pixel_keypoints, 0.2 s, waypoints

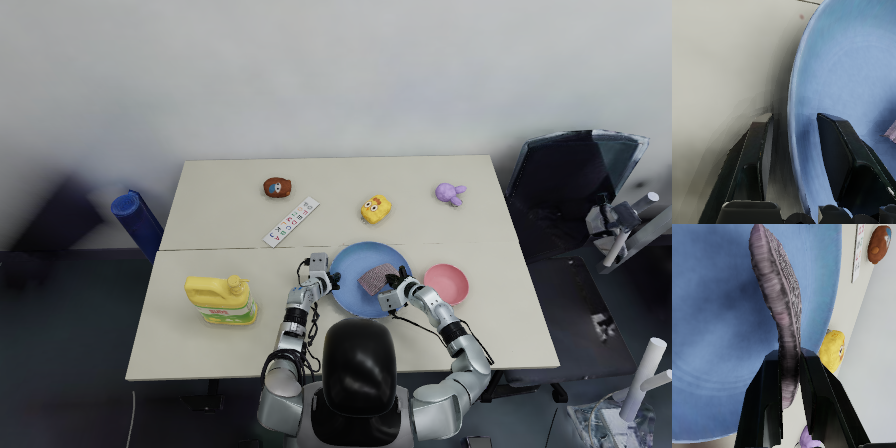R 155 158 1123, -44 -17 88, -33 -88 -34, 10. L -6 159 1189, 39 -14 91, 91 -7 -41, 29. Camera 1098, 1 -55 -84

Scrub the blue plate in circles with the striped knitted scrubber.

R584605465558585466556577468 L480590497505570496488570498
